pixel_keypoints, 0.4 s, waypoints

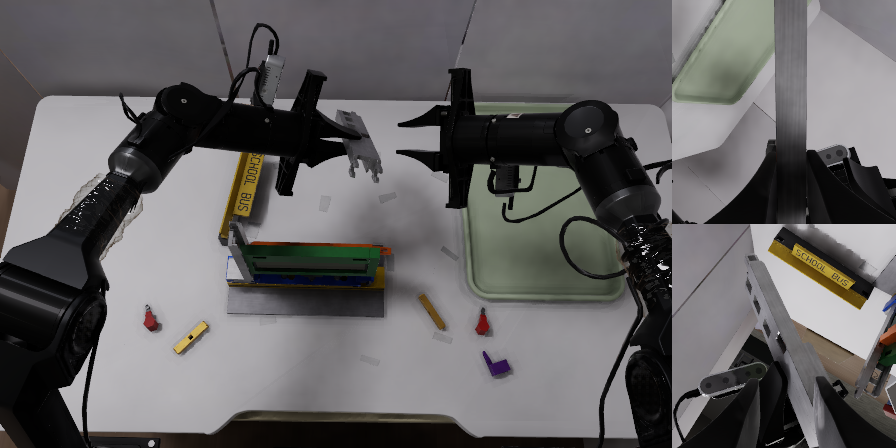R 93 -108 731, -76 -10 65, 1 99 16, 27. L 16 -108 753, 88 5 46, 29 -84 -46, 14. Camera 929, 1 -37 -93

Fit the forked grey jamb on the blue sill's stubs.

R660375500573343499572405501 L424365472518355460516379446
